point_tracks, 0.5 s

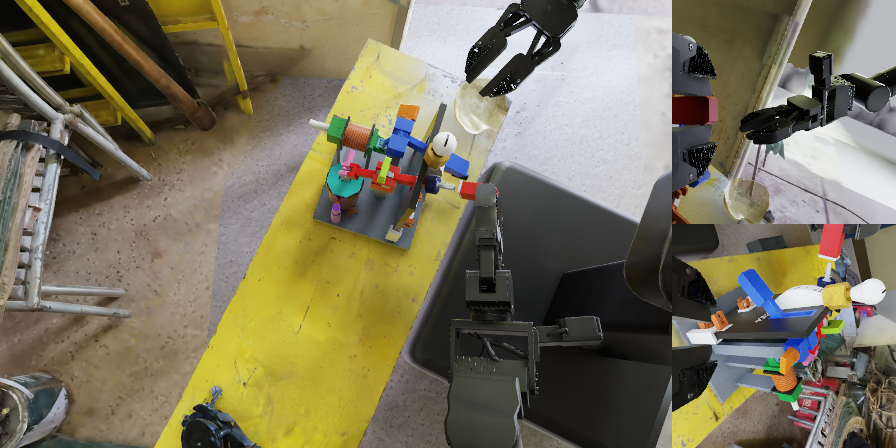R 235 -231 776, -65 66 37, -66 -73 15, 21. L 215 -38 668, 9 -95 30, 39 31 87, 26. Camera 913, 0 -20 -98
0: (539.9, 22.0, 0.731)
1: (489.3, 91.1, 0.773)
2: (471.5, 73.8, 0.779)
10: (490.3, 281.3, 0.632)
11: (490.9, 202.7, 0.688)
12: (487.3, 191.0, 0.649)

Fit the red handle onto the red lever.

0: (539.8, 22.0, 0.731)
1: (489.3, 91.3, 0.773)
2: (471.2, 73.6, 0.779)
10: (479.0, 278.0, 0.638)
11: (479.6, 197.1, 0.683)
12: (477.8, 192.0, 0.665)
